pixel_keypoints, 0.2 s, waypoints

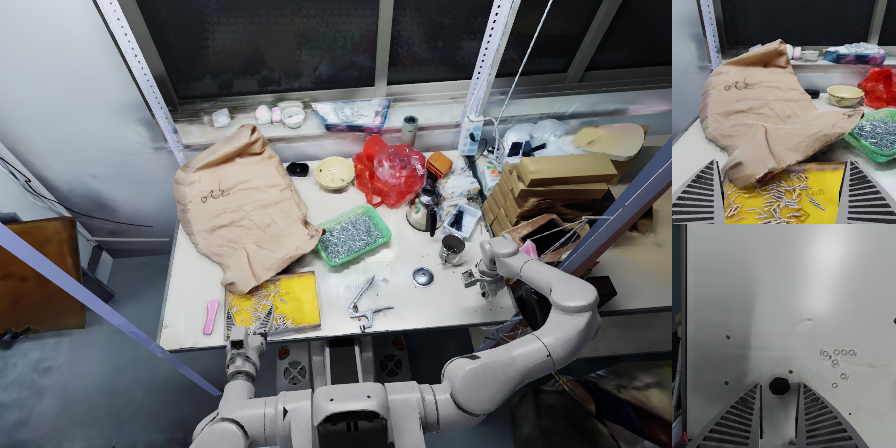R 530 241 1455, 21 51 83, -23 -80 55, 35. L -255 257 1234, -7 -55 83, 100 -8 3, 119. Camera 1378, -3 -56 -83

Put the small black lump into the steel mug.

R652582502652615500644590504
